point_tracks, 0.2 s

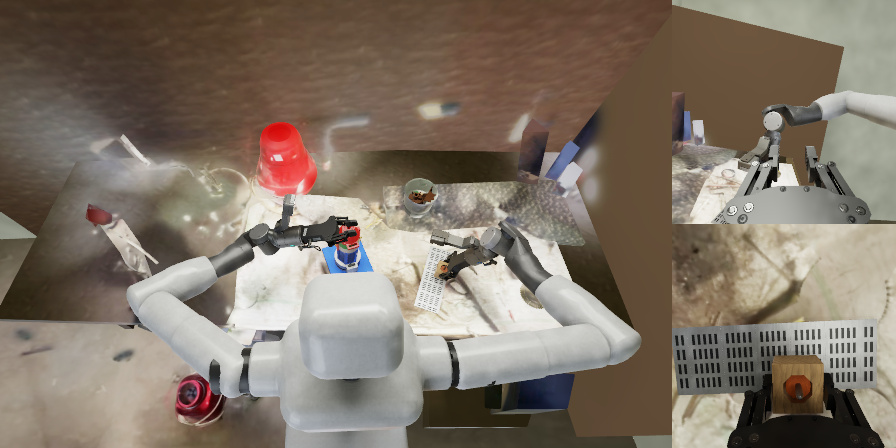R 359 150 1186, -30 38 87, 38 -79 48, 46. L 44 10 930, 94 -13 -32, -12 75 -65, 27. Camera 1135, -1 -52 -86
0: (466.9, 258.3, 1.081)
1: (442.0, 277.7, 1.170)
2: (446.8, 260.8, 1.201)
10: (310.5, 233.6, 0.969)
11: (351.9, 234.9, 0.915)
12: (353.5, 221.3, 0.945)

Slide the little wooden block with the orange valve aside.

0: (472.0, 257.1, 1.074)
1: (448.1, 270.4, 1.174)
2: (449.6, 265.2, 1.183)
10: (310.5, 233.6, 0.969)
11: (352.0, 234.7, 0.915)
12: (353.5, 221.5, 0.945)
